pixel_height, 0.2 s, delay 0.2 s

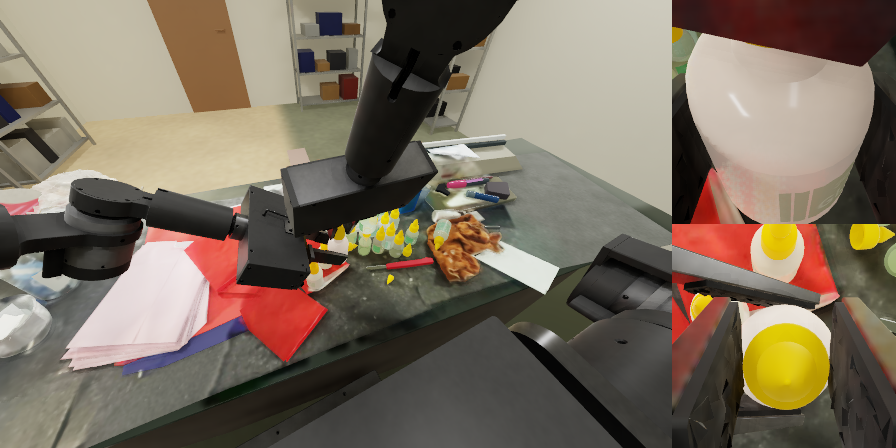R 5 267 258, -15 91 38, 93 -1 37, 20. L -2 321 256, 81 55 20, 25 0 -97, 36. Base. Head -25 45. Camera 460, 0 71 71, 100 0 0

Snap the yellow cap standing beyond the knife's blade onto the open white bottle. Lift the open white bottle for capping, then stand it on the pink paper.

R338232182500500500494 L334247141500500500497 B500500500
